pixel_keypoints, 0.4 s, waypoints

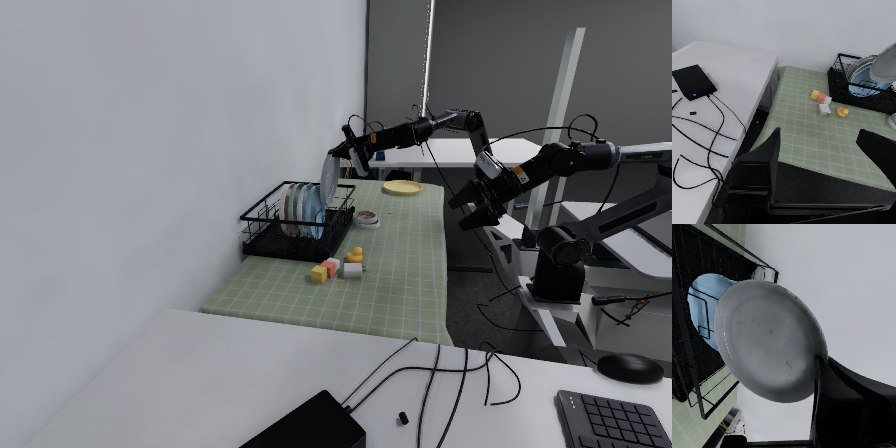R -11 -215 1176, -90 16 42, -37 -77 -51, 4. L 272 -24 858, -81 49 31, 6 -46 88, 99. Camera 576, 0 -92 -39

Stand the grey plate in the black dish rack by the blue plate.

R537392514501408510500402515 L674441500617466504630503497
